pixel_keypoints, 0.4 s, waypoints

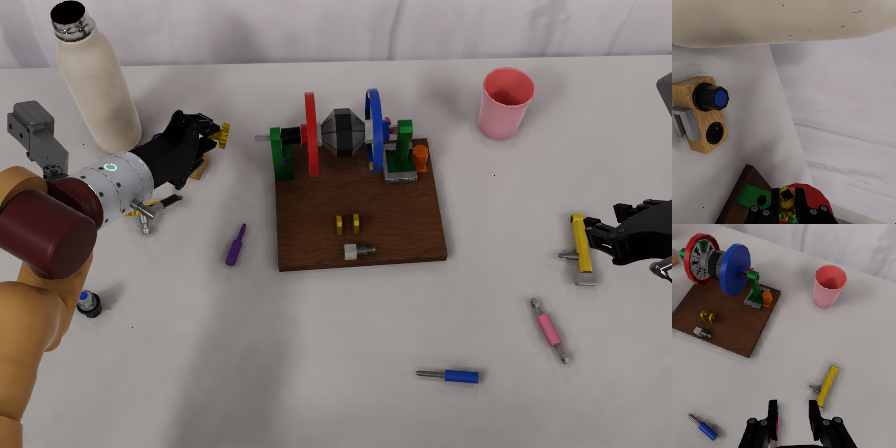R 253 -3 670, -30 -13 94, 89 -38 23, 27. L -147 -103 837, 42 -40 81, 29 -79 -54, 14. Camera 774, 0 -51 -86

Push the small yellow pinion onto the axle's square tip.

R866525498750511498795479500 L313426517378361520379385509
